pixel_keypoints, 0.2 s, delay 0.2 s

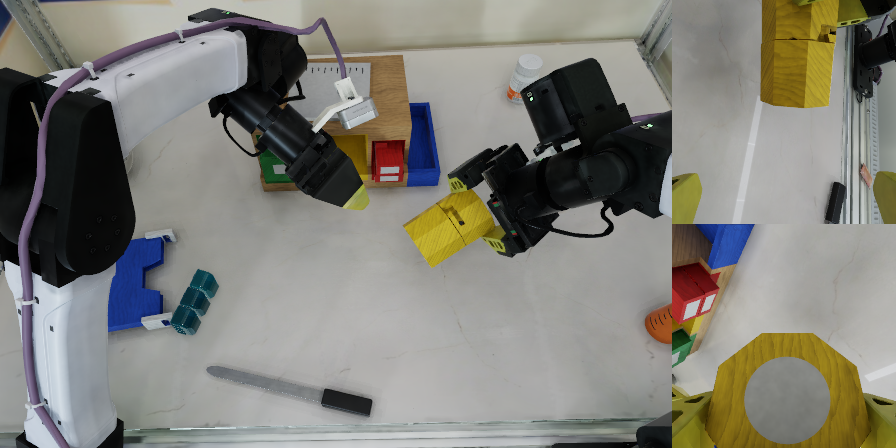R 175 -17 597, -38 18 91, 56 83 7, 64. L 24 -39 592, 74 62 27, 12 27 -95, 86. Camera 619, -5 -54 -84

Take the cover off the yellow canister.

R701443481617442485635483489 L456376524537475492532446501
